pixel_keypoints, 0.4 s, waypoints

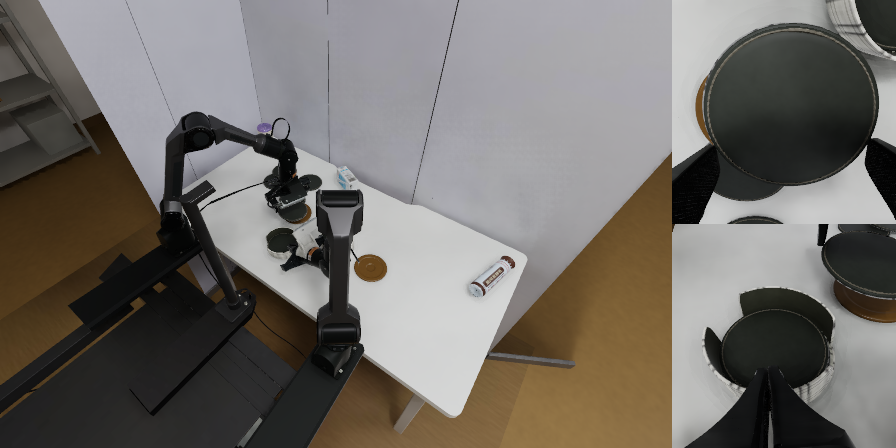R -143 78 1064, -63 -13 77, 70 -53 48, 0. L -167 -74 1167, -9 62 78, -82 40 -41, 97. Camera 890, 0 -67 -74

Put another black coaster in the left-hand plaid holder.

R477547500454538500458533500 L442448457431483481459475457
